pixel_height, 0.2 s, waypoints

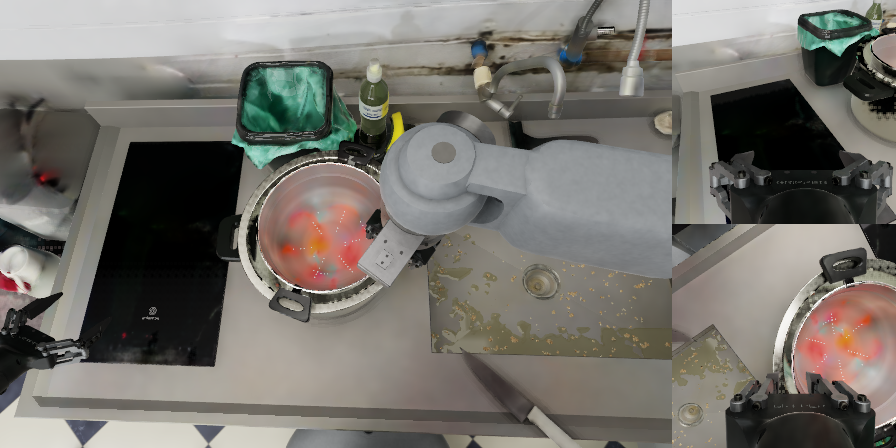R 37 627 223, -10 99 13, -80 -16 58, 31. L -456 676 165, 33 57 75, 92 0 -40, 102. Camera 858, -6 91 40, 100 7 0

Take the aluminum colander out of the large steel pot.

R385255216500500500493
